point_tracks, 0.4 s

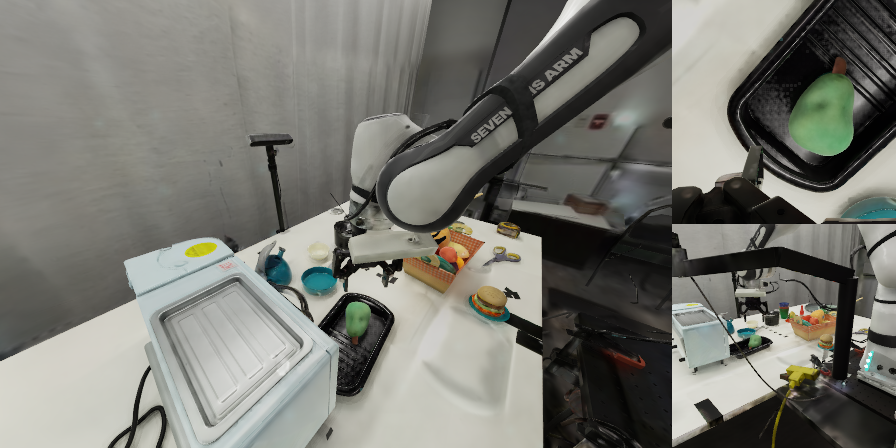R 66 143 490, -1 89 46, -99 7 -15, 88. Camera 500, 2 -88 -47
0: (369.6, 242.1, 0.434)
1: (387.7, 284.5, 0.498)
2: (341.7, 289.7, 0.482)

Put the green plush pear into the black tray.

0: (368.5, 242.8, 0.437)
1: (386.4, 284.9, 0.501)
2: (340.6, 290.0, 0.484)
